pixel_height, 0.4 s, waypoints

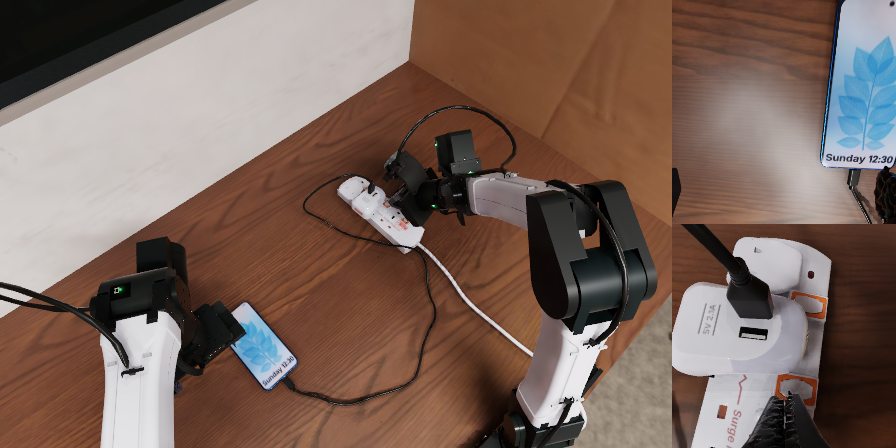R 111 729 486, -55 74 38, 59 3 80, 0. L -208 669 157, 1 100 -2, 74 1 67, 89. Camera 784, -1 86 51, 100 1 0

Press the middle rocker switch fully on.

R392200047501503500500 L205360115500500500501
